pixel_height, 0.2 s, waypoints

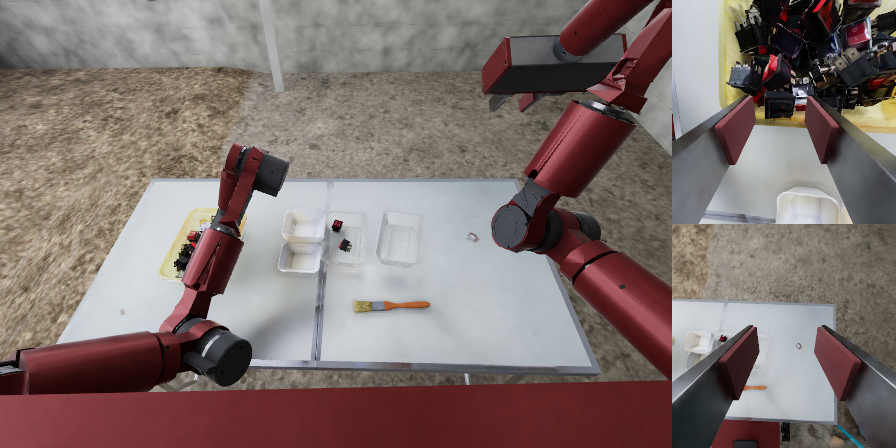R 301 318 523, -1 85 53, 100 0 1, 47. L -293 645 434, -35 93 -8, 4 11 99, 42. Base. Head 0 50. Camera 748, -2 78 62, 100 2 0

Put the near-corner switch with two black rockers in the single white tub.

R510103430500500500499 L222255087499501500499 B500500500 E500499
